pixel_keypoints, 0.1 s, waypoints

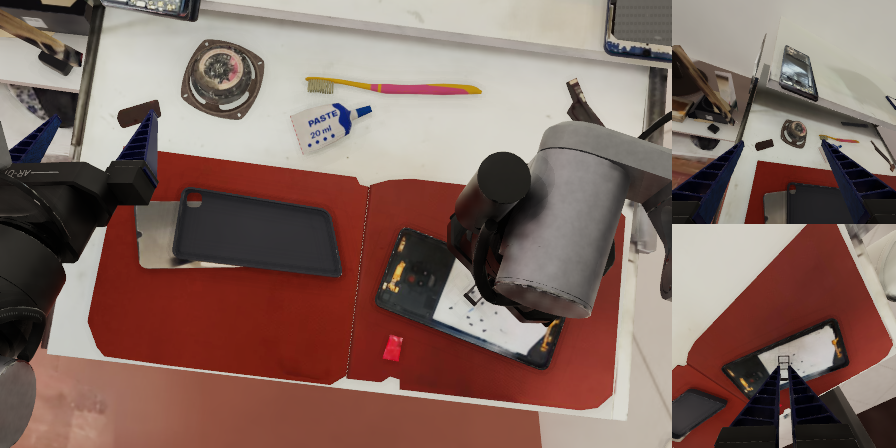R 145 56 927, 0 16 99, 70 71 -12, 13. L -210 -91 861, 26 -78 57, 91 1 -41, 103. Camera 962, 0 -16 -99

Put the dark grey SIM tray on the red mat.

R723514504686528503704556504 L227510498341355506251402522
